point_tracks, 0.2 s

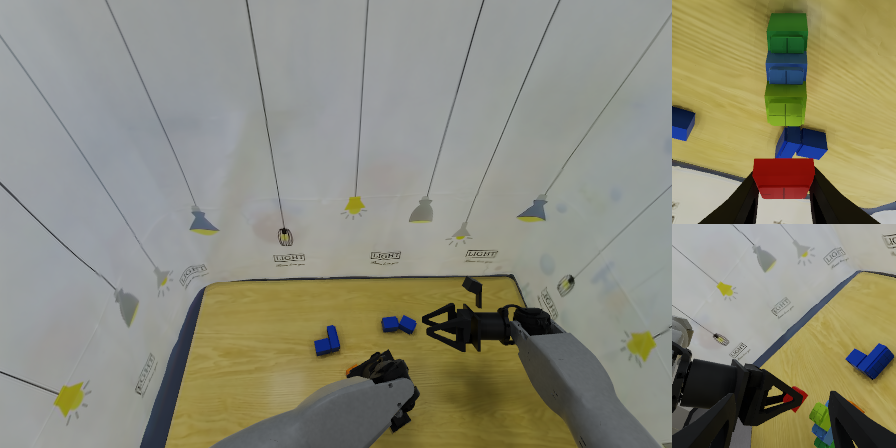R 202 219 716, -100 1 9, 8 -7 99, 58. L 66 337 747, -15 33 93, -87 41 -29, 31. Base. Camera 931, 1 -64 -77
0: (487.4, 326.3, 0.705)
1: (433.6, 332.7, 0.677)
2: (426.5, 319.1, 0.754)
10: (380.3, 379.3, 0.636)
11: (355.9, 379.7, 0.740)
12: (374.8, 367.6, 0.755)
base: (0.000, 0.000, 0.000)

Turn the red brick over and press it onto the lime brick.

0: (488.1, 326.3, 0.705)
1: (434.2, 333.1, 0.677)
2: (427.1, 319.3, 0.755)
10: (382.8, 383.9, 0.645)
11: (360.9, 377.9, 0.754)
12: (368.2, 373.2, 0.760)
